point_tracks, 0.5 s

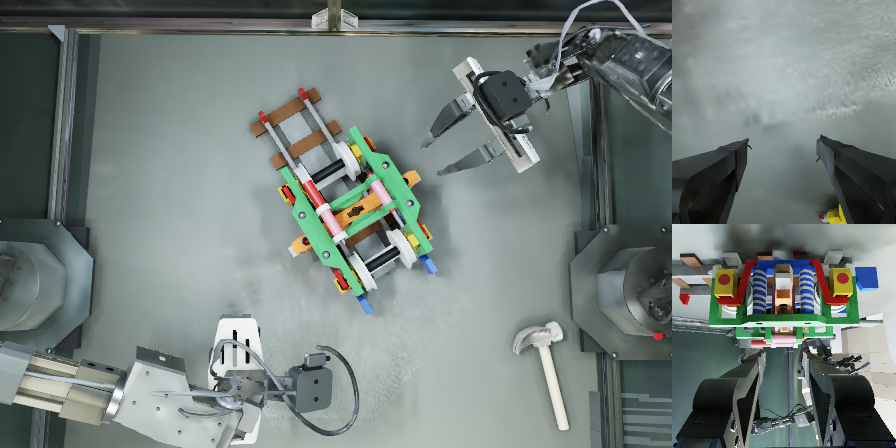R 131 -88 702, -75 50 44, 51 85 -11, 35. L -130 179 730, -6 -5 100, -1 100 5, 45. Camera 845, 1 -13 -99
0: (517.5, 102.2, 0.650)
1: (424.9, 139.9, 0.705)
2: (447.0, 174.7, 0.699)
10: (228.1, 385.5, 0.610)
11: (240.9, 378.2, 0.732)
12: (240.8, 331.2, 0.729)

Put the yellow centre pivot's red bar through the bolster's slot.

0: (517.4, 102.3, 0.650)
1: (424.6, 139.6, 0.706)
2: (447.3, 175.3, 0.699)
10: (155.8, 481.2, 0.635)
11: (149.6, 434.4, 0.750)
12: (172.0, 397.5, 0.740)
